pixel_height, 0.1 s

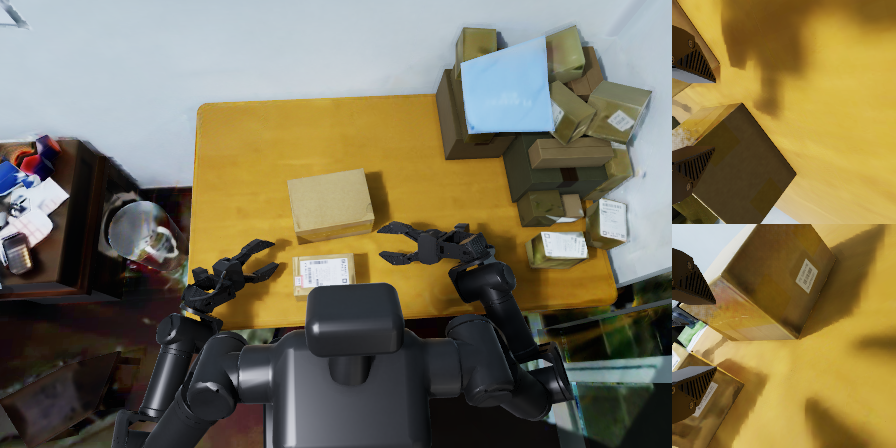R 134 1145 356, -81 53 25, 11 56 -82, 60. L -175 1184 332, 69 50 53, -11 -65 75, 60. Camera 1258, 0 94 34, 100 -1 0

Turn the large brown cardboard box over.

R394221113503501494501 L267239093506493506499
